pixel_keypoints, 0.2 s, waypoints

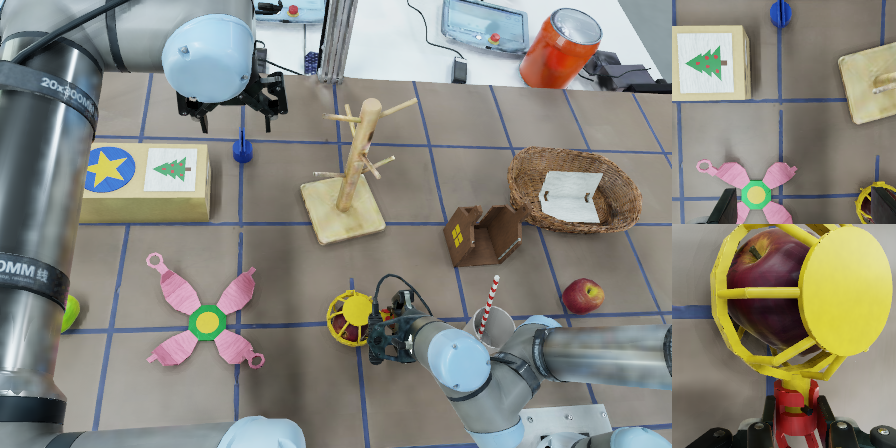R 115 187 958, -18 -1 98, -3 -100 -1, 31. L -149 -144 724, -10 45 89, 99 -4 13, 88. Camera 954, 14 -50 -86

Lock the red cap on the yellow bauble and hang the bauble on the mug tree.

R577652501557646499556631501 L394271500
